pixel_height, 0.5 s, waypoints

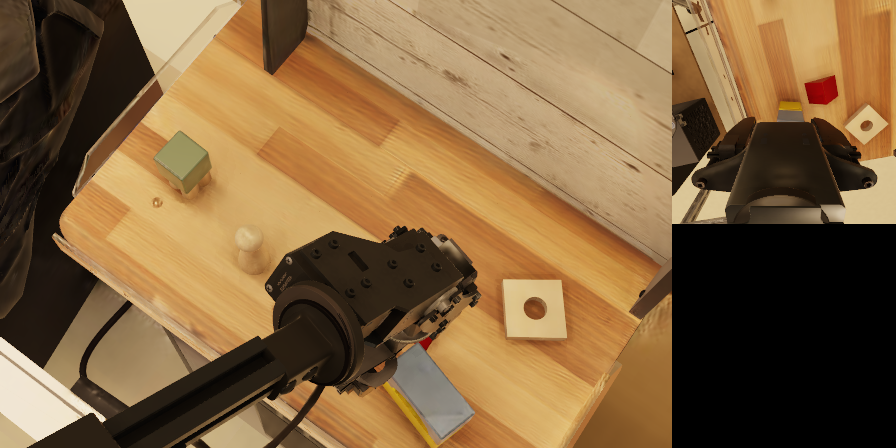R 38 675 153, -2 100 -1, 76 2 64, 51. Camera 767, 0 94 33, 100 0 0

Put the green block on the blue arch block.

R256204111501486499501
